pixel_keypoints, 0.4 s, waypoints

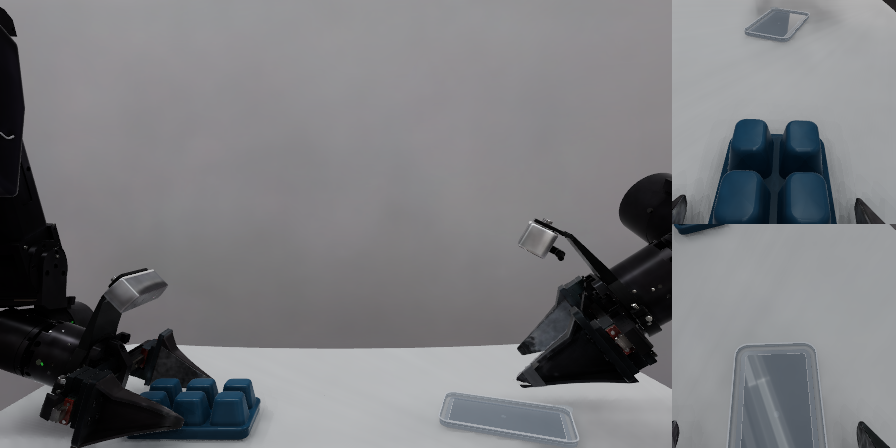R 180 125 394, -73 61 31, 39 -1 92, 88. L -142 166 409, 95 30 -3, -4 2 -100, 81. Camera 204, -1 -100 -4

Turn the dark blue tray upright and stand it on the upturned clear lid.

R818585504694722501690666511 L229688498320785487366716506
